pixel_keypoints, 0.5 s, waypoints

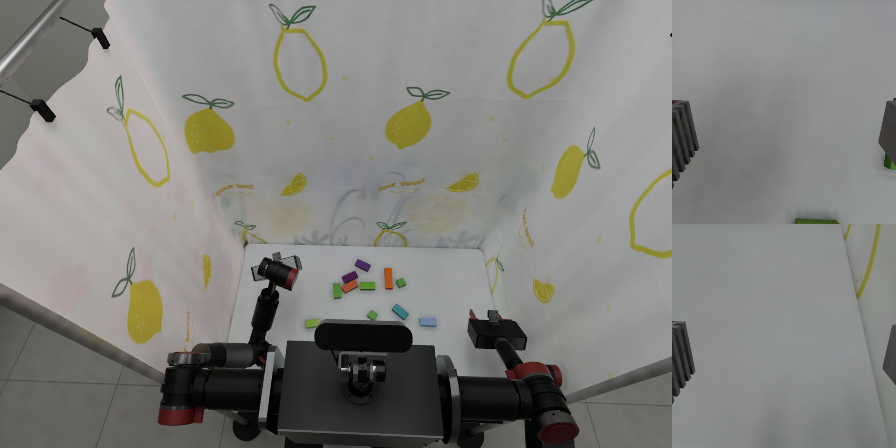R 481 293 1216, 7 -29 96, 100 3 -6, 70. L -178 156 1279, 4 14 99, 96 -26 0, 70. Camera 1337, -2 -56 -83

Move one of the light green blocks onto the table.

R659666500633634500661635500 L473631548488641537463644535
